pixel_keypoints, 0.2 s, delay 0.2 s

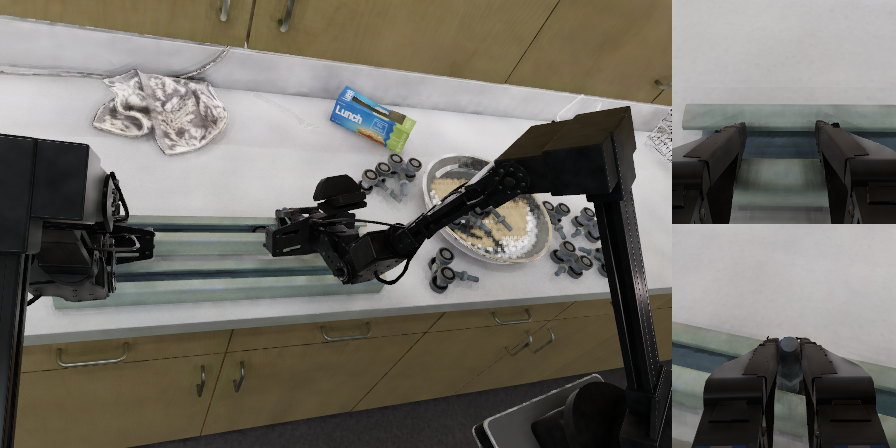R -89 -17 826, -55 -39 73, 83 -19 52, 11. L -367 0 754, -35 -36 87, 92 2 38, 39. Camera 710, 30 -61 -73

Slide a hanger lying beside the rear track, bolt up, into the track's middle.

R446528474407483479418480473 L259566507288523510243523508
